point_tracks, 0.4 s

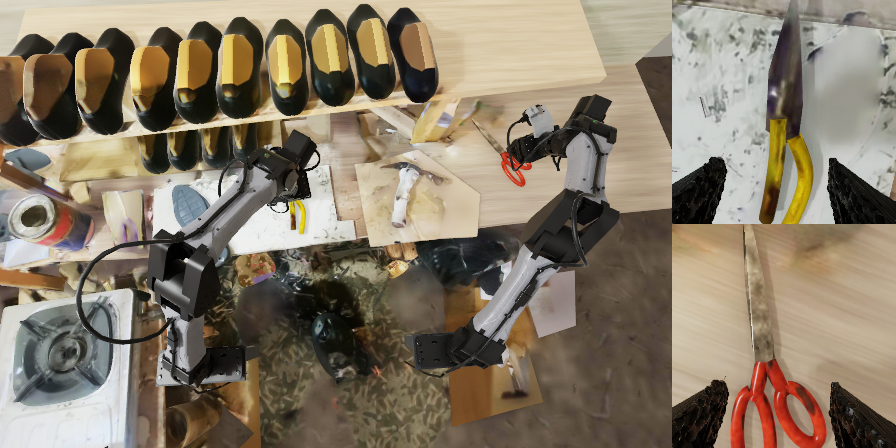R 512 -217 932, -15 -18 97, 92 -38 7, 62. L -122 -80 869, -6 7 100, 98 -21 7, 62. Camera 878, 0 -30 -96
0: (553.8, 143.6, 0.816)
1: (507.1, 151.3, 0.930)
2: (533.2, 140.4, 0.935)
10: (284.6, 184.5, 0.750)
11: (304.5, 189.8, 0.872)
12: (273.2, 196.2, 0.866)

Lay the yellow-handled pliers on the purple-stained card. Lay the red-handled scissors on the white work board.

0: (540.4, 149.2, 0.864)
1: (495.2, 155.5, 0.973)
2: (518.9, 145.5, 0.985)
10: (287.3, 185.8, 0.800)
11: (306.4, 191.5, 0.922)
12: (276.6, 195.6, 0.917)
